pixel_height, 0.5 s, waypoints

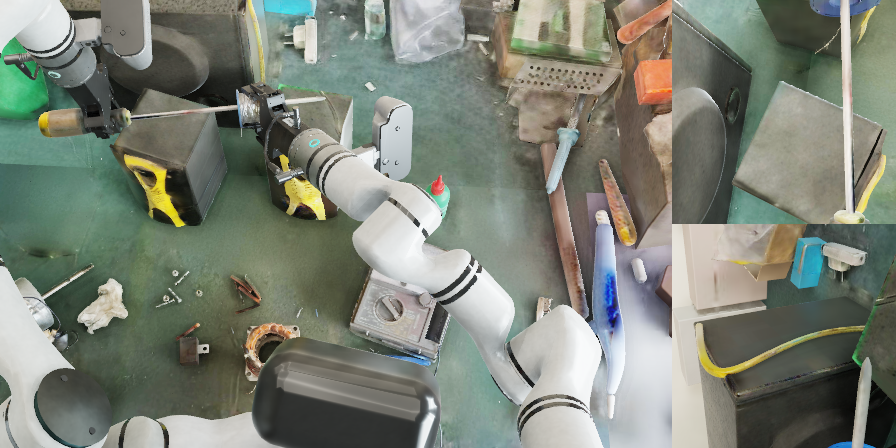R -105 868 602, -54 42 73, 5 88 -47, 40. L -288 857 583, 5 99 16, 11 16 -98, 24. Camera 1106, 0 89 45, 100 0 0

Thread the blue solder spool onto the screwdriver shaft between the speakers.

R233113235500499500460 L178111248500502501476
